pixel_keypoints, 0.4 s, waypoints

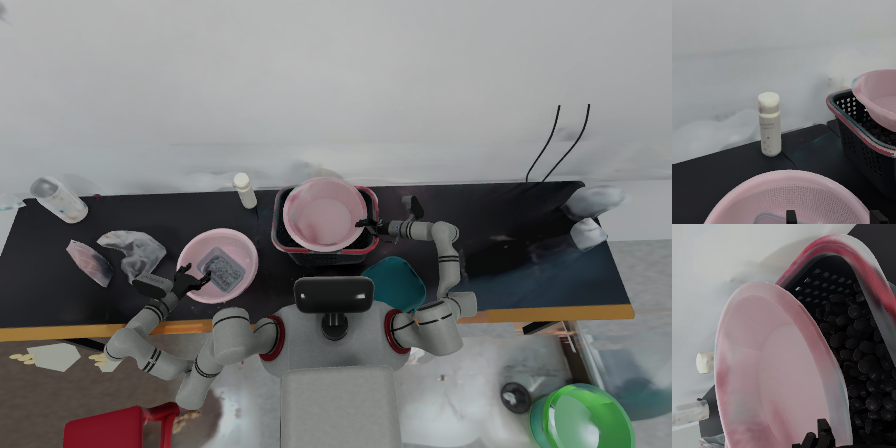R 85 9 1376, -75 -6 66, 51 58 63, 15. L -434 148 1218, 27 -46 85, 94 32 -13, 63. Camera 1435, 0 -45 -89

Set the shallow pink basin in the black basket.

R552508504522503508525507501
